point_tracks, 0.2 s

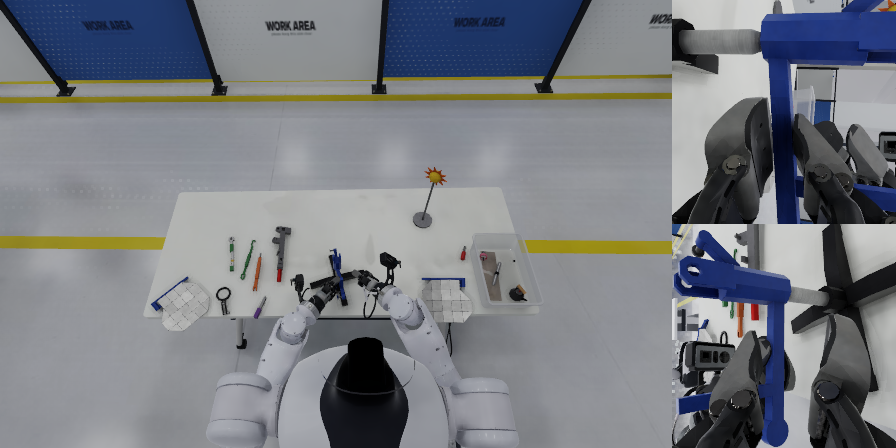R 79 177 1294, -56 -35 75, 63 40 66, 39. L 6 199 1319, 58 -57 58, 13 -64 -76, 13. Camera 1335, -3 -55 -84
0: (380.9, 291.2, 1.205)
1: (353.5, 271.9, 1.275)
2: (363.4, 277.0, 1.314)
10: (317.3, 302.9, 1.250)
11: (338.4, 277.2, 1.307)
12: (337.2, 282.0, 1.332)

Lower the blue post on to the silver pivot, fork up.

0: (380.9, 291.3, 1.205)
1: (353.5, 271.9, 1.275)
2: (363.5, 277.1, 1.314)
10: (317.6, 304.1, 1.255)
11: (338.4, 279.5, 1.318)
12: (337.6, 282.4, 1.333)
